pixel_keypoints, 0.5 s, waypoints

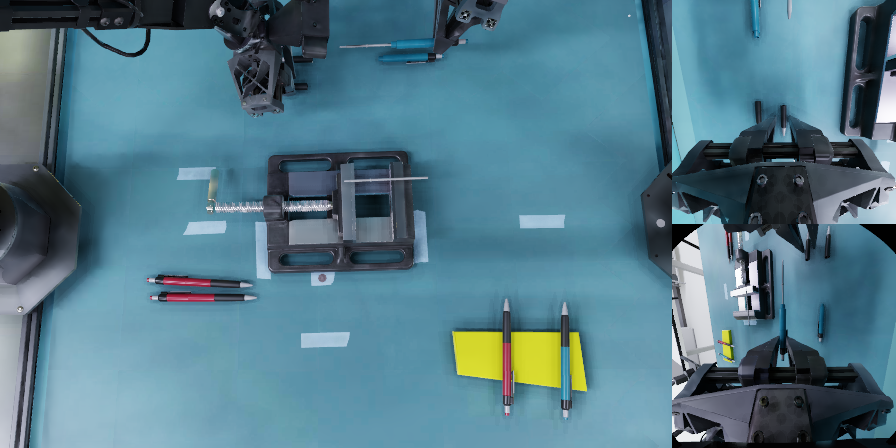R 129 -227 720, -30 64 70, 1 -73 68, 8. L -65 -200 833, 39 20 90, 1 98 -22, 19. Camera 782, -4 -22 -98

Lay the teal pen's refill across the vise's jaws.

R653110500606230504604217496 L406213466451301470452257471
